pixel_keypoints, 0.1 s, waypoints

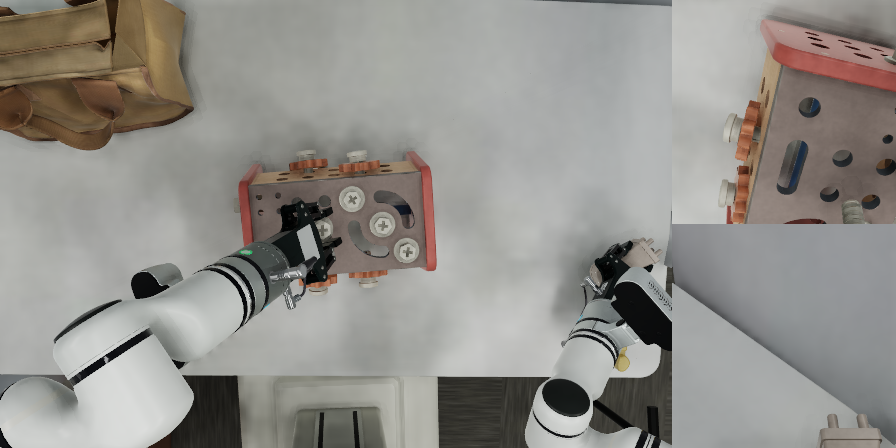R 434 53 809, 60 -48 65, 66 75 -6, 36. L -12 7 646, 40 -26 88, -29 -95 -15, 31. Camera 858, 0 13 -99

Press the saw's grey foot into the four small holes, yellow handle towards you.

R773625500787540499804569501 L448559522491488520502533516
